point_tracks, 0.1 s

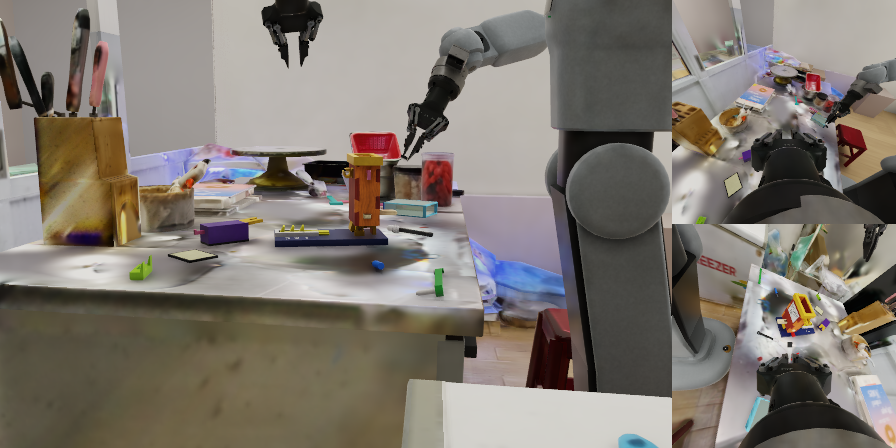R 147 -141 1307, -46 82 -32, -88 -45 13, 9. L -70 -272 1059, -3 47 88, 98 -14 11, 20. Camera 236, 0 -98 -18
0: (431.1, 111.3, 1.346)
1: (413.4, 158.8, 1.305)
2: (400.6, 152.6, 1.309)
10: (291.9, 6.6, 0.953)
11: (306.0, 60.3, 1.061)
12: (282.2, 63.1, 1.057)

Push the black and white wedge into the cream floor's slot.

0: (423.7, 106.2, 1.325)
1: (400.2, 150.8, 1.282)
2: (391.7, 145.9, 1.285)
10: (291.9, 6.6, 0.953)
11: (306.0, 60.3, 1.061)
12: (282.3, 63.1, 1.057)
